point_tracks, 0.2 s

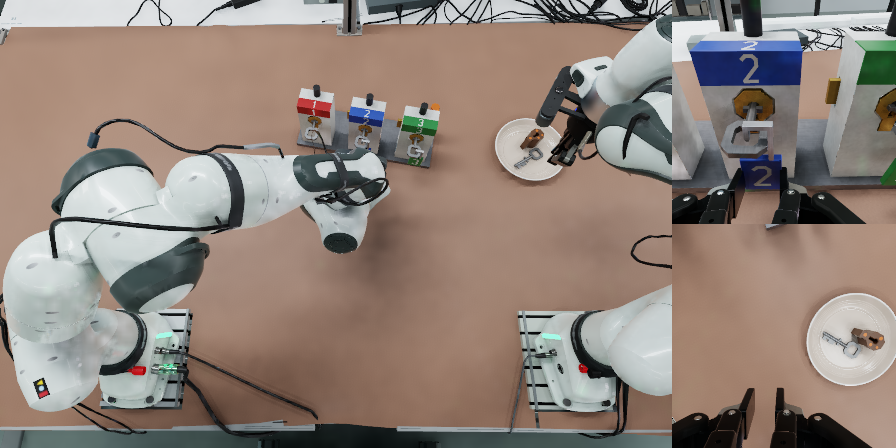R 475 -147 863, 3 31 95, 50 -82 26, 22. L 73 -182 1066, 19 -65 74, 98 20 -7, 33. Camera 1043, -2 -32 -95
0: (588.1, 125.5, 0.749)
1: (552.8, 163.5, 0.858)
2: (559.8, 148.5, 0.869)
10: (356.7, 181.5, 0.978)
11: (373.2, 157.7, 1.065)
12: (353.7, 153.9, 1.068)

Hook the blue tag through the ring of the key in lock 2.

0: (588.0, 125.5, 0.749)
1: (552.8, 163.6, 0.858)
2: (559.9, 148.4, 0.869)
10: (358.7, 181.7, 0.987)
11: (368.9, 156.9, 1.074)
12: (361.6, 155.5, 1.076)
